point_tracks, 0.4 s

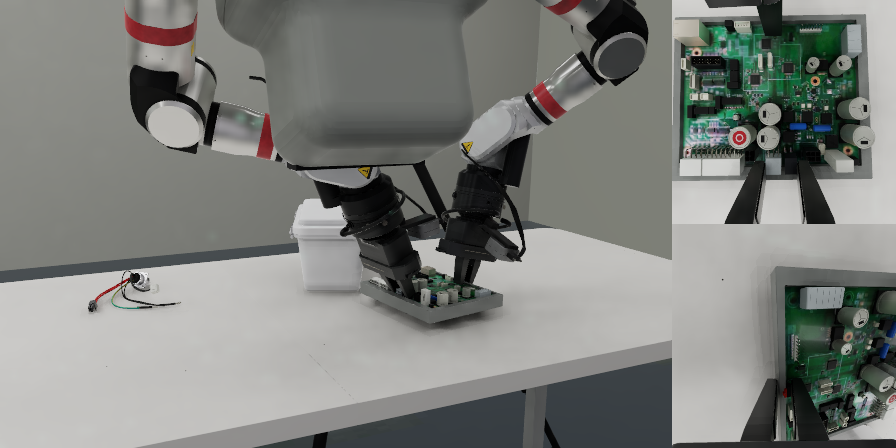R 226 96 1209, -21 98 5, -81 -15 -56, 13. L 105 105 1120, 43 78 45, 54 17 -82, 28. Camera 382, 0 -98 -20
0: (478.2, 211.8, 1.203)
1: (469.6, 278.6, 1.218)
2: (456.6, 276.7, 1.200)
10: (369.9, 230.9, 1.066)
11: (408.9, 291.2, 1.100)
12: (391.1, 284.0, 1.140)

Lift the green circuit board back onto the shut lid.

0: (478.1, 208.0, 1.202)
1: (466.6, 274.4, 1.215)
2: (458.7, 273.2, 1.203)
10: (369.5, 226.6, 1.066)
11: (403.2, 285.1, 1.111)
12: (395.7, 282.1, 1.127)
